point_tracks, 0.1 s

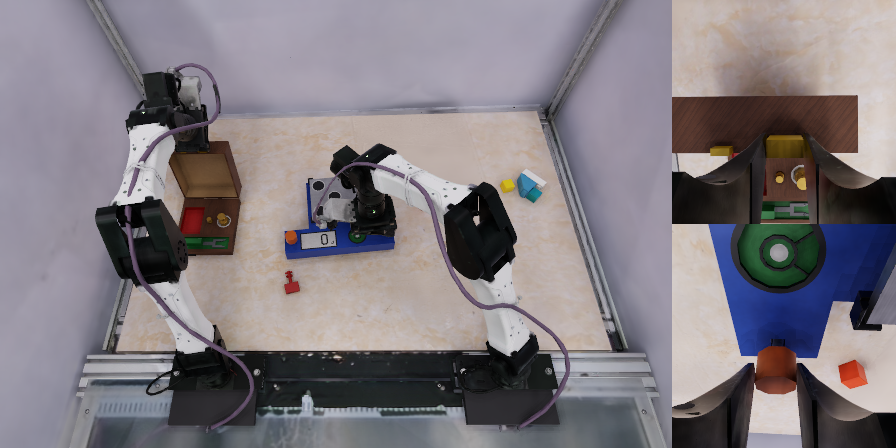R 121 8 1011, 8 50 86, -11 -85 51, 29. L -323 -190 1010, 4 -18 98, 100 -1 -4, 26. Camera 967, -4 -49 -87
0: (387.7, 199.8, 0.907)
1: (388.3, 236.5, 0.998)
2: (384.8, 218.9, 1.023)
10: (180.8, 144.4, 0.892)
11: (210.6, 144.4, 1.009)
12: (191.4, 144.7, 1.011)

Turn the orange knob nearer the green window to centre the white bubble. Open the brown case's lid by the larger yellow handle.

0: (387.1, 199.5, 0.908)
1: (388.2, 239.3, 0.995)
2: (383.6, 215.4, 1.028)
10: (181.5, 144.6, 0.893)
11: (214.1, 144.9, 1.009)
12: (189.3, 145.3, 1.012)
